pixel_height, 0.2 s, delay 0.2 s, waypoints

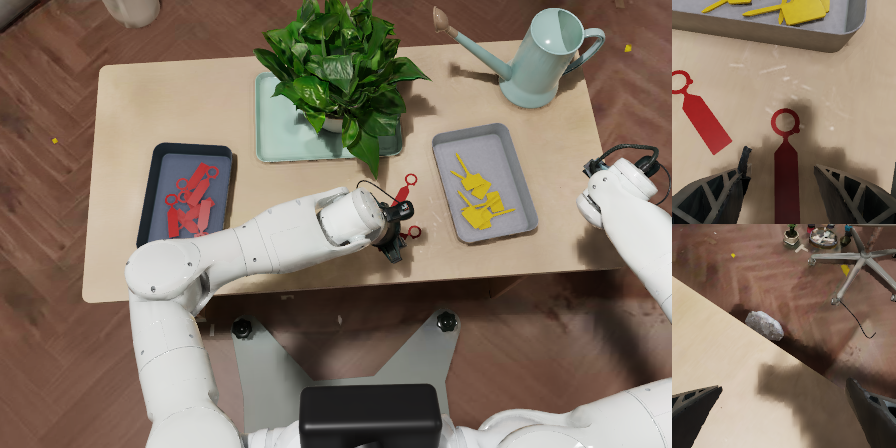R 553 1027 405, 45 81 37, 63 0 -78, 81. L 120 1112 348, 42 89 18, 37 1 -93, 41. Camera 1177, 0 95 31, 100 0 0

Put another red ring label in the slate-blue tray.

R616192150500500499501 L393239021499501501499
